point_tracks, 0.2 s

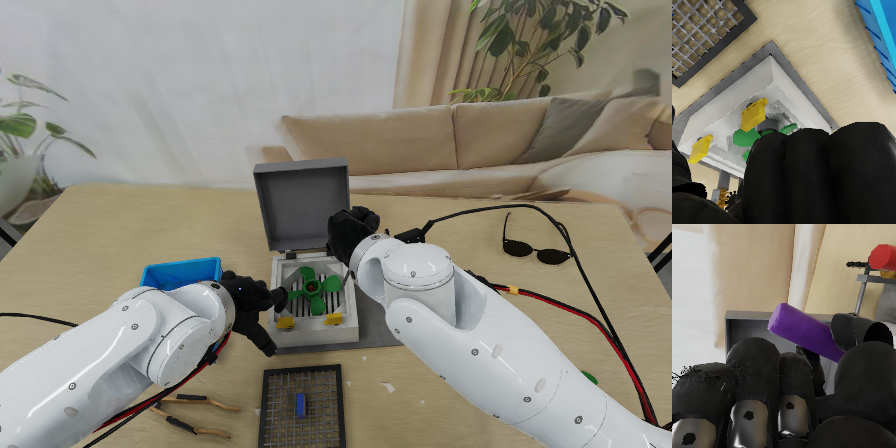R 48 23 645, 34 7 94, 75 57 -32, 17, tips -8 -119 220, -9 -153 193, -1 -115 125, 6 -114 112, 16 -123 109. L -125 181 628, 35 77 53, 4 -58 81, 67, tips -34 101 209, -12 185 202, 0 121 121, 2 119 99, 18 123 95. Camera 721, -5 -67 -74
0: (340.8, 234.0, 0.532)
1: (355.1, 231.1, 0.650)
2: (371.2, 243.3, 0.639)
3: (-0.008, -0.119, 0.220)
4: (-0.009, -0.153, 0.193)
5: (-0.001, -0.115, 0.125)
6: (0.006, -0.114, 0.112)
7: (0.016, -0.123, 0.109)
10: (228.3, 281.4, 0.564)
11: (268.5, 309.5, 0.664)
12: (258.3, 350.9, 0.593)
13: (-0.034, 0.101, 0.209)
14: (-0.012, 0.185, 0.202)
15: (0.000, 0.121, 0.121)
16: (0.002, 0.119, 0.099)
17: (0.018, 0.123, 0.095)

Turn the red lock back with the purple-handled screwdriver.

0: (385.7, 217.3, 0.536)
1: (392.0, 232.2, 0.651)
2: (399.8, 240.0, 0.643)
3: (-0.009, -0.118, 0.221)
4: (-0.009, -0.154, 0.193)
10: (248.3, 323.1, 0.533)
11: (279.6, 341.7, 0.639)
12: (274.4, 386.1, 0.580)
13: (-0.030, 0.105, 0.210)
14: (-0.009, 0.181, 0.201)
